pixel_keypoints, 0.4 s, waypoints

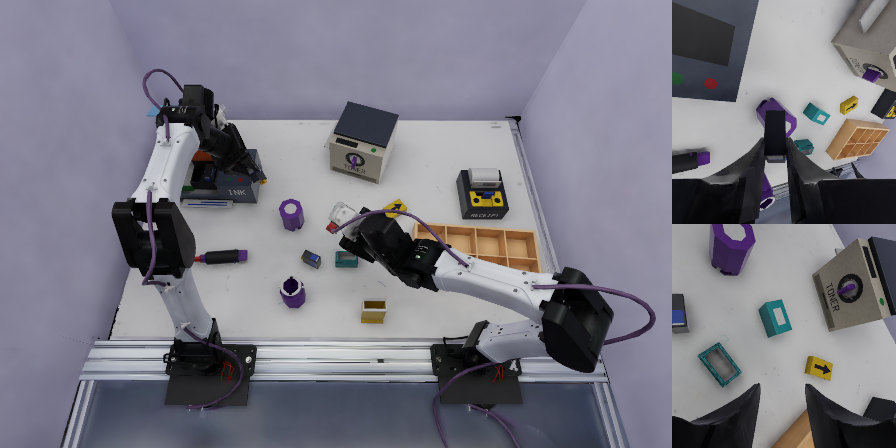R 72 19 916, -39 -36 85, 55 -83 -10, 47. L -209 -137 963, 36 10 93, 83 -49 -27, 20. Camera 957, -1 -47 -88

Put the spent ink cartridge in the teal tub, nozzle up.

R557545500523529500538497501 L441434537478458510474468503
